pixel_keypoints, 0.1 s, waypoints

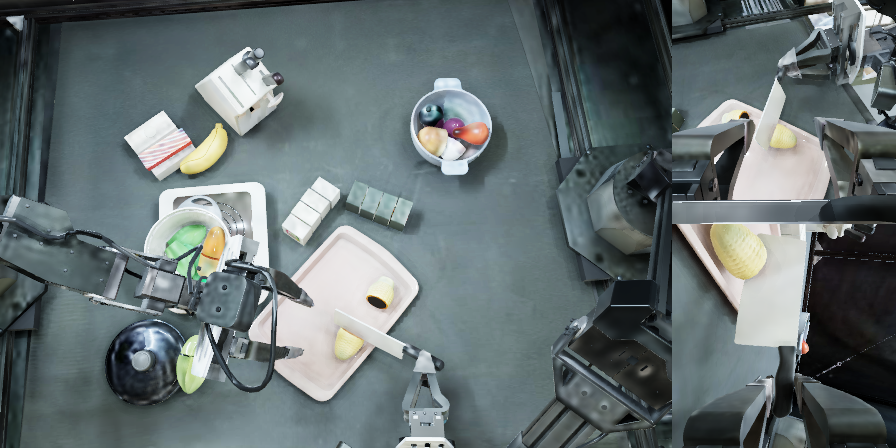R 112 174 701, 1 -85 52, -11 -52 -85, 15. L -41 117 639, 85 32 43, -21 94 -27, 48. Camera 798, -1 -29 -96

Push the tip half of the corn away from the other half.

R609840495596693489597685507 L366610499458698499471606502
